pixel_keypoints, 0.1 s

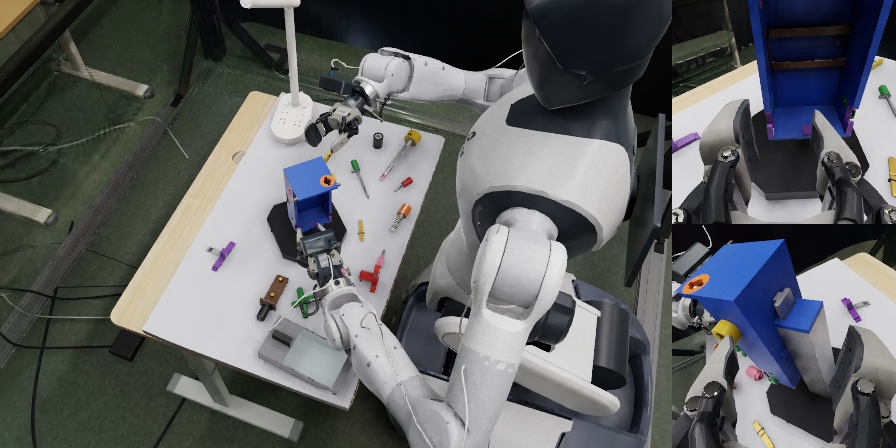R -35 -175 1296, -60 73 -32, -74 -36 57, 70. L -60 13 1292, -38 -80 47, 93 -31 22, 40. Camera 1244, 0 -54 -84

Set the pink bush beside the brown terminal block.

R516328500498390501471375499 L498578491493510505464523504
